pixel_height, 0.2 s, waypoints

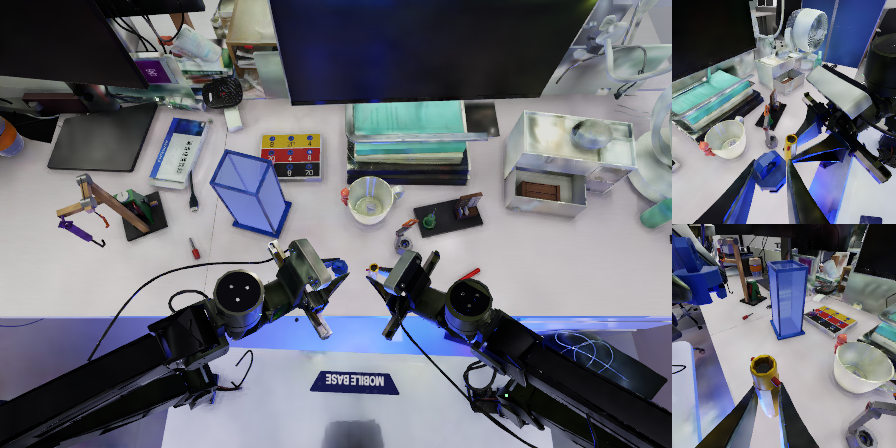R 44 693 189, -79 29 54, 57 0 82, 17. L -21 619 179, 81 32 50, 52 -1 -85, 25. Camera 866, -4 92 38, 100 4 0

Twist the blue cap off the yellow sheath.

R406263168500505500483 L329274247499500502475
